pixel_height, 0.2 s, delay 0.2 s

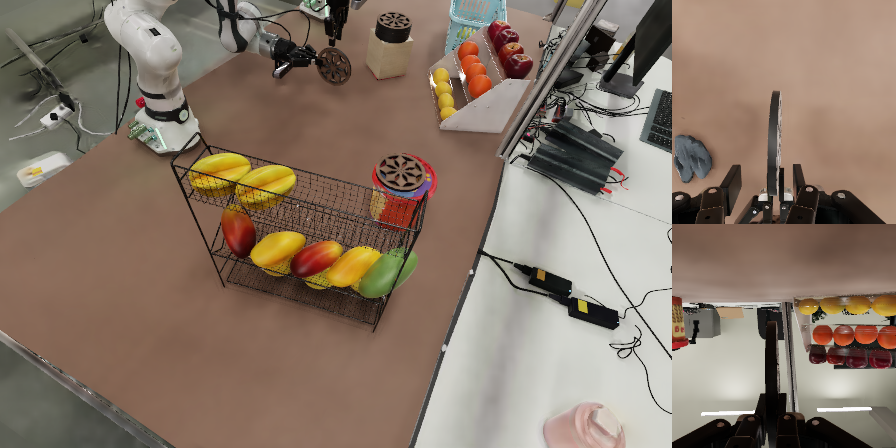R -11 728 1235, 91 0 -41, 41 1 91, 10. L 39 636 1217, 0 100 0, -41 0 -91, 49. Camera 871, 5 81 58, 100 -6 0

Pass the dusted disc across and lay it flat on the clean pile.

R320061142500500500490 L335041231500500500501
